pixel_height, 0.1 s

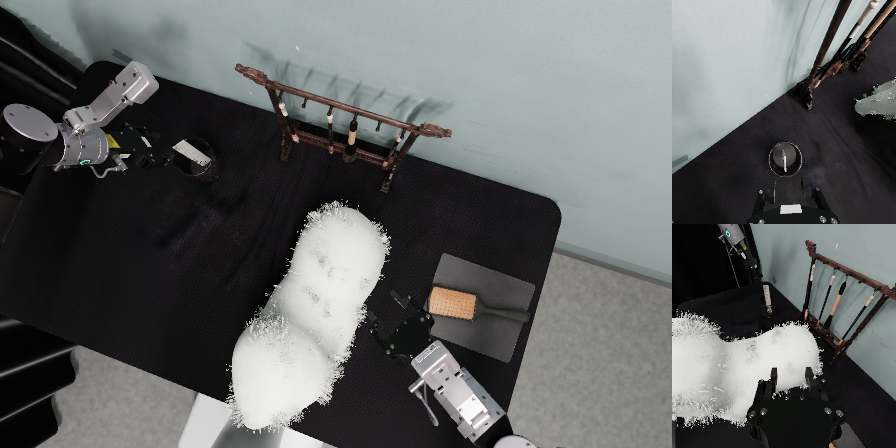R 79 647 -91, -57 50 66, 75 0 66, 41. L -331 745 195, 31 92 23, 59 0 -81, 39. Camera 972, 0 100 7, 100 0 0

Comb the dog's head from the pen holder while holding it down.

R387309325500500500499 L153146237500500500501
